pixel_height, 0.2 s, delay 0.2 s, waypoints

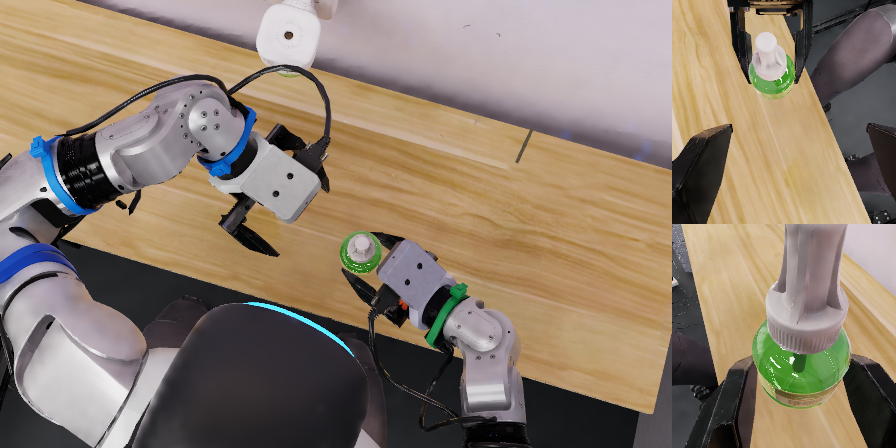R 31 970 138, -72 43 55, 61 1 79, 46. L -40 878 165, 51 77 -39, -61 0 -79, 79. Camera 1091, 0 98 18, 100 0 0

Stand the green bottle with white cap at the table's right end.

R404266122500528500456 L286216221498500500501
